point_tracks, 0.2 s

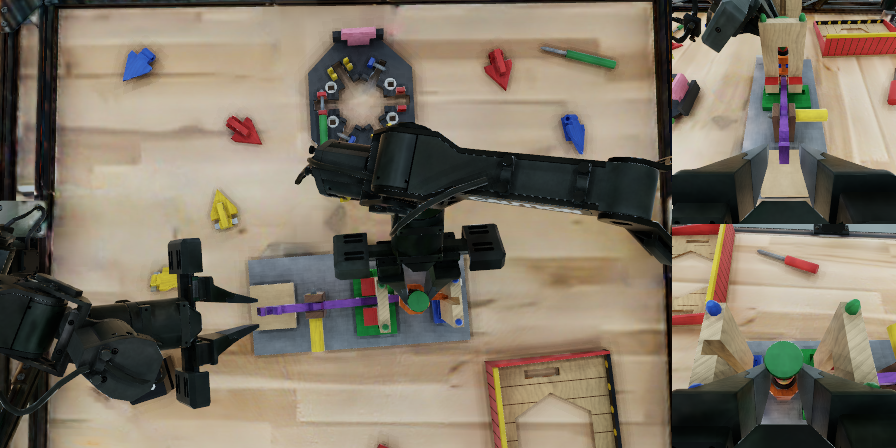R 96 86 751, 8 74 66, -100 7 3, 19. L -104 108 750, 84 -3 55, 7 100 -5, 26. Camera 870, -3 -5 -100
0: (417.5, 220.8, 0.671)
1: (433.0, 294.7, 0.750)
2: (400.1, 296.9, 0.751)
10: (148.6, 326.4, 0.685)
11: (250.1, 333.6, 0.749)
12: (247.6, 294.7, 0.751)

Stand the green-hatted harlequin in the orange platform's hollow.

0: (417.6, 220.8, 0.672)
1: (439.3, 294.2, 0.751)
2: (393.9, 297.3, 0.753)
10: (148.6, 326.5, 0.685)
11: (250.1, 333.9, 0.749)
12: (247.6, 294.8, 0.752)
